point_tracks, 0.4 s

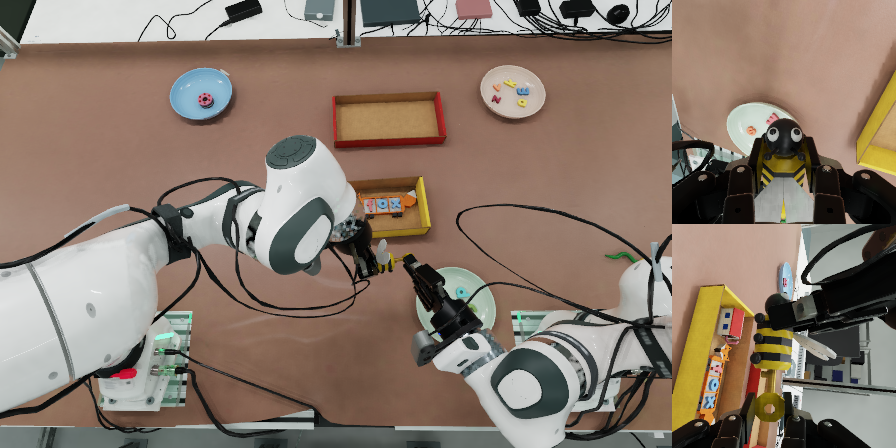R 153 82 716, -46 -70 55, -13 -56 -82, 28. L 73 80 718, 36 49 79, -17 -80 58, 35. Camera 938, -2 -33 -94
0: (447.6, 312.4, 0.651)
1: (409.9, 269.0, 0.736)
2: (410.8, 258.3, 0.697)
10: (352.3, 235.6, 0.624)
11: (368.4, 251.6, 0.734)
12: (374.4, 274.5, 0.703)

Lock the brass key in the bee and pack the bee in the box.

0: (447.4, 312.9, 0.649)
1: (409.8, 266.3, 0.722)
2: (410.2, 261.8, 0.706)
10: (360.1, 233.7, 0.622)
11: (376.7, 257.1, 0.723)
12: (379.1, 265.6, 0.711)
